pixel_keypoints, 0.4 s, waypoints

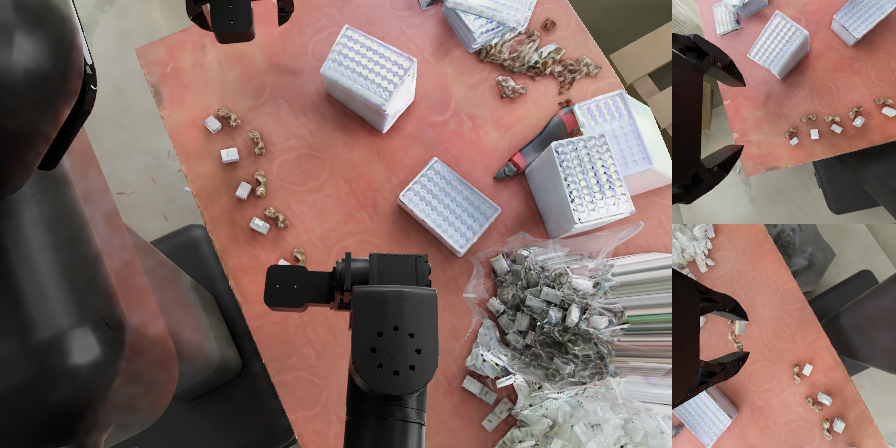R 42 127 870, -2 32 95, 4 -95 32, 55. L -132 -290 930, 0 27 96, -100 9 -3, 94. Camera 952, 0 -27 -96

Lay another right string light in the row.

R462585557460644554482581546 L398135500374211500448201500
